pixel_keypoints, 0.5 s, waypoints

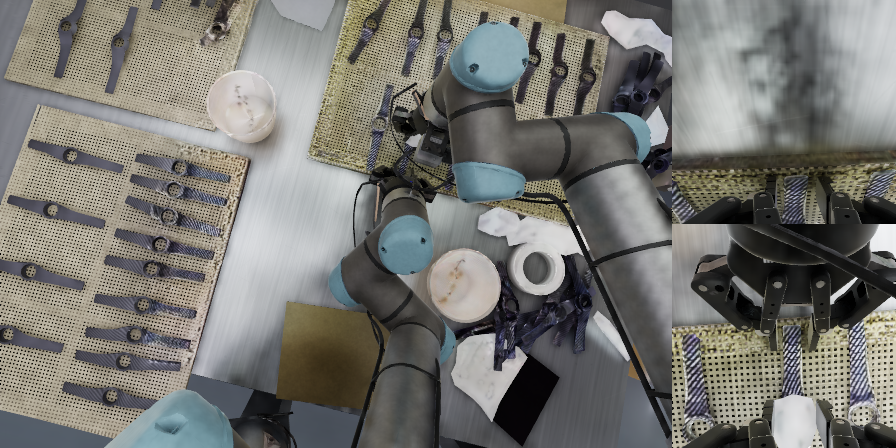R 167 -177 657, -1 2 100, -95 -32 -1, 37. L 146 -116 706, 15 -50 85, -95 -31 -1, 36. Camera 708, 4 -10 -99

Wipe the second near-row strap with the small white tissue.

R596355504581392502572387503 L567456499561420499570424498
